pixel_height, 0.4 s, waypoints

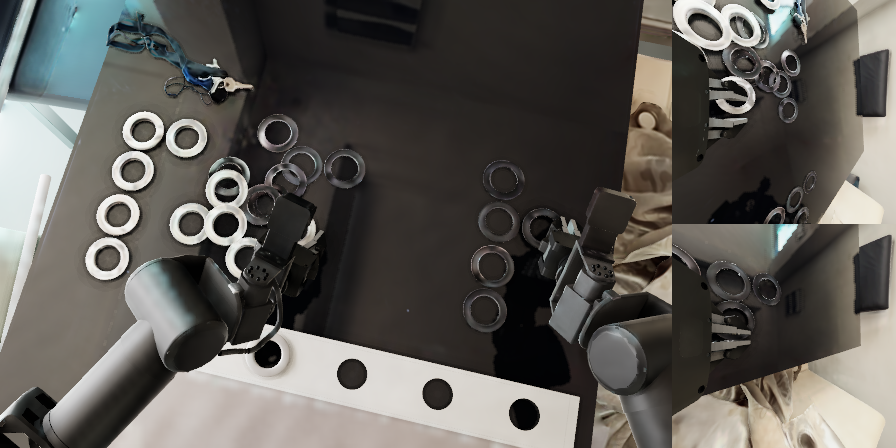R 349 941 239, 20 75 64, 96 -1 -29, 10. L -45 938 229, 31 75 59, 89 0 -46, 29. Camera 968, 0 97 25, 100 0 0

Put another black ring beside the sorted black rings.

R564230022500500500515 L310233021500500500471
